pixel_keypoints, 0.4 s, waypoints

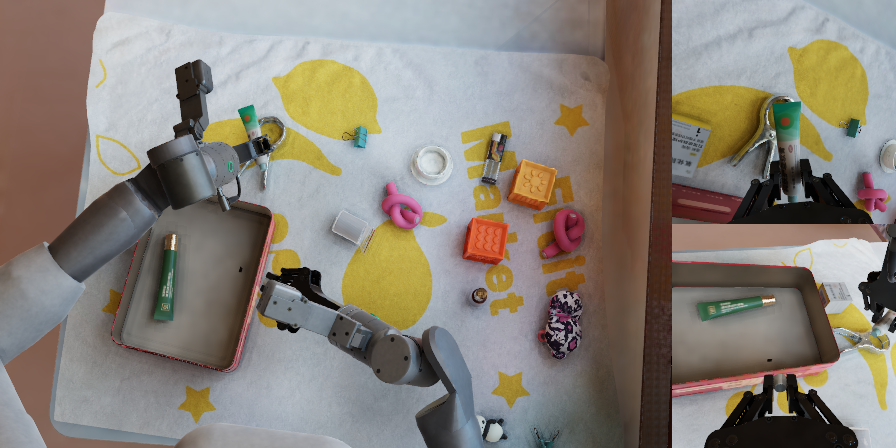R -89 82 1258, -69 -33 65, 39 -92 -4, 12. L -114 -108 1323, 27 -20 94, 89 -31 -32, 19. Camera 1366, 0 -20 -98

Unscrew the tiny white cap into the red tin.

R430627517386621530389600533 L369318534396324540383326532
